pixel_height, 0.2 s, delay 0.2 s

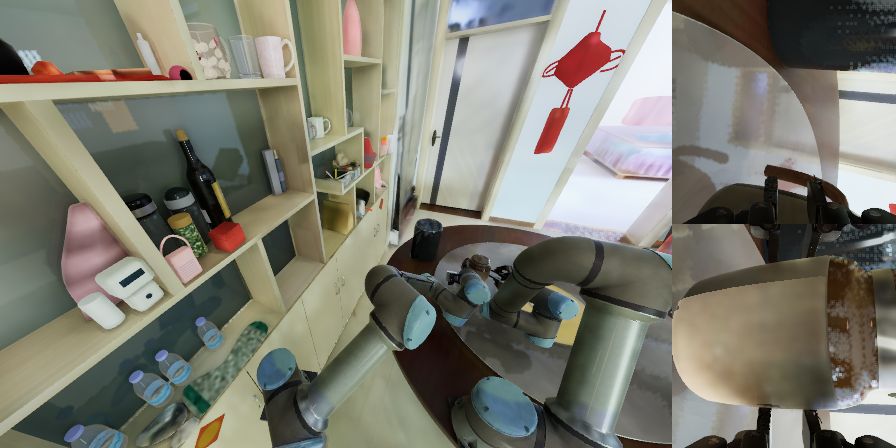R 682 795 702, -6 41 91, 10 -90 42, 22. L 559 792 729, 36 47 81, 11 -88 46, 22. Camera 915, -5 54 84, 100 8 0

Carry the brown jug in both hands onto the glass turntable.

R492273117501499500499 L464271117500501500501
